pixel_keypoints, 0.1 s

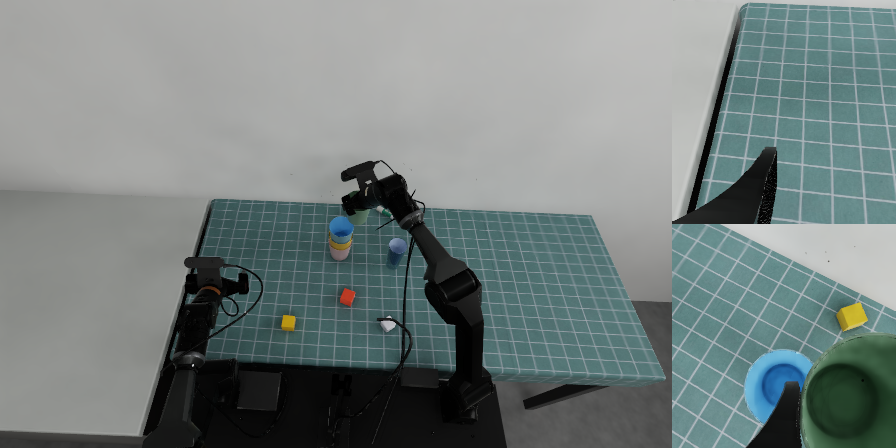R 65 -66 1035, -26 7 96, 89 -36 27, 77. L -296 134 953, -4 -26 97, 100 0 4, 99. Camera 1086, 3 -57 -82

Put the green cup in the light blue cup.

R537458500508475500534459498 L375606500413575500364576500
